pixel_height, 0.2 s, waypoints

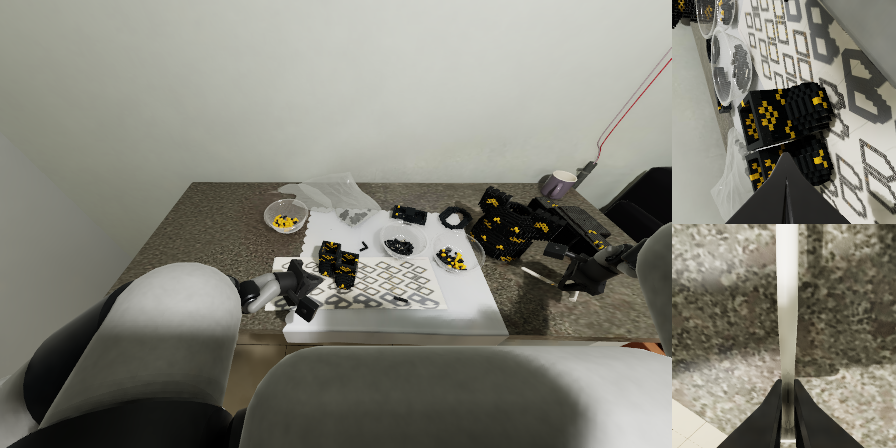R 651 611 350, -6 99 12, 71 -4 70, 7. L -50 562 344, 74 53 41, -39 84 -38, 0. Base. Camera 676, 0 71 70, 100 1 0

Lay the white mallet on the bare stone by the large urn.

R557292038499500501493 L319280114500500500500
